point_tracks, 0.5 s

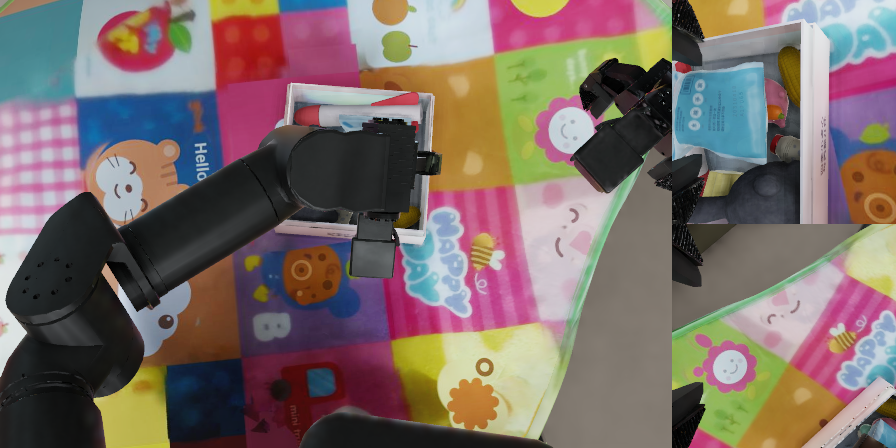R 331 -90 983, 1 20 98, -65 -75 15, 82. L 55 -88 1102, 2 -13 99, -100 -8 1, 76. Camera 1133, 0 -22 -98
0: (659.5, 112.8, 0.865)
1: (652.3, 179.0, 0.975)
2: (590.7, 114.4, 0.991)
10: (381.3, 161.3, 0.983)
11: (341.5, 153.3, 1.103)
12: (415.2, 159.2, 1.102)

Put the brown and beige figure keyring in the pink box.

0: (659.6, 113.1, 0.865)
1: (652.4, 179.2, 0.975)
2: (591.0, 114.5, 0.991)
10: (365.9, 156.6, 0.926)
11: (329.2, 166.0, 1.048)
12: (405.5, 150.2, 1.043)
